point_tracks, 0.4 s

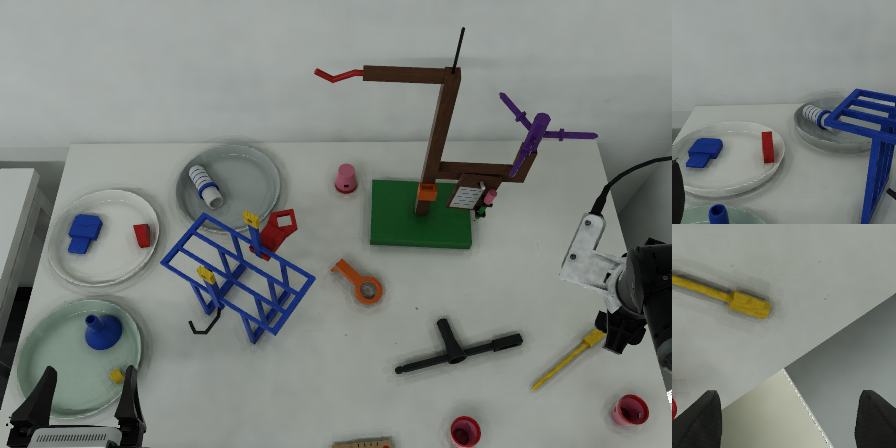R 377 105 785, 28 25 93, 44 -89 11, 55. L -293 185 716, -2 -82 57, 100 -1 2, 89. Camera 912, 0 -50 -87
0: (643.3, 291.1, 0.673)
1: (613.9, 330.7, 0.781)
2: (635.8, 278.7, 0.789)
10: (65.7, 487.8, 0.648)
11: (135.6, 379.2, 0.717)
12: (43.7, 380.2, 0.714)

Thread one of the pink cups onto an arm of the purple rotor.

0: (656.7, 315.9, 0.697)
1: (608.0, 355.4, 0.802)
2: (646.4, 316.7, 0.812)
10: (65.7, 487.8, 0.648)
11: (135.6, 379.1, 0.717)
12: (43.7, 380.2, 0.714)
